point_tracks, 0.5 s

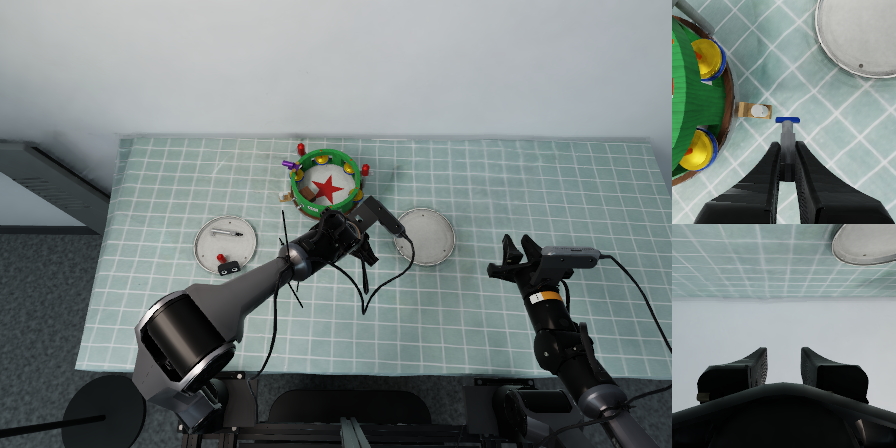R 350 35 723, 2 -70 72, -100 -2 1, 29. L 40 24 801, 18 1 98, 68 73 -13, 9. Camera 851, 0 -39 -92
0: (540.2, 293.4, 0.638)
1: (529.7, 242.2, 0.723)
2: (504.1, 241.7, 0.724)
10: (345.7, 236.5, 0.683)
11: (359.2, 240.3, 0.799)
12: (349.8, 230.3, 0.803)

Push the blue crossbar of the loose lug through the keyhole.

0: (540.3, 293.4, 0.637)
1: (529.9, 242.2, 0.723)
2: (504.1, 241.8, 0.724)
10: (312.9, 247.5, 0.675)
11: (327.7, 238.5, 0.793)
12: (319.7, 233.4, 0.793)
